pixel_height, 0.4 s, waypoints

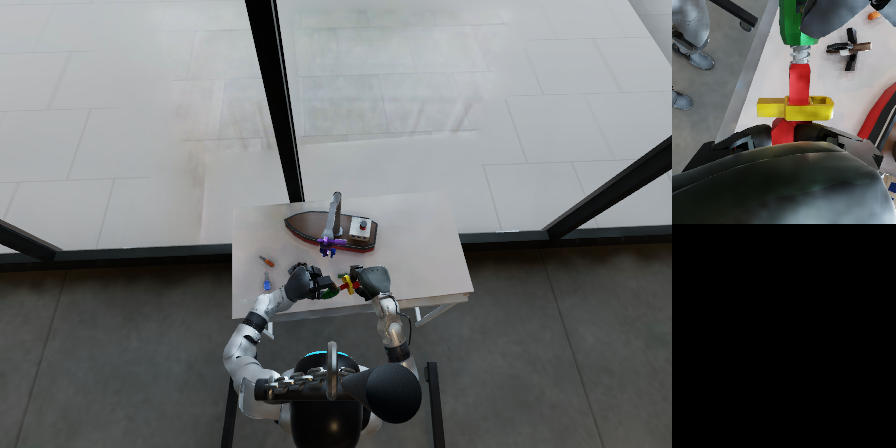R 70 982 259, -50 86 5, -40 -28 87, 16, tips -28 73 131, -23 91 128, -57 44 58. L -2 939 227, 89 43 -15, 46 -85 25, 34, tips 24 56 122, 24 94 126, 50 34 46. Camera 1100, 1 91 42, 100 -1 0

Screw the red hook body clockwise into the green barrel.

R356286118511515512484t500501500i500501501 L333291171472480485506t500501500i500498500
